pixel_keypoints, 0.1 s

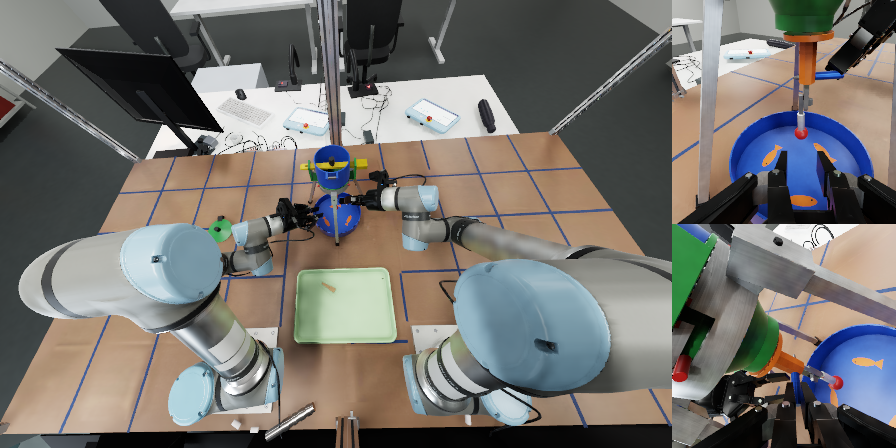R 26 -89 732, -80 -4 60, 60 -3 80, 8. L -72 -49 790, 80 -28 54, 53 75 -40, 30. Camera 813, -5 -41 -91

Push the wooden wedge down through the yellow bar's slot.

R535464505506465510508465498 L455510447483513482476494479
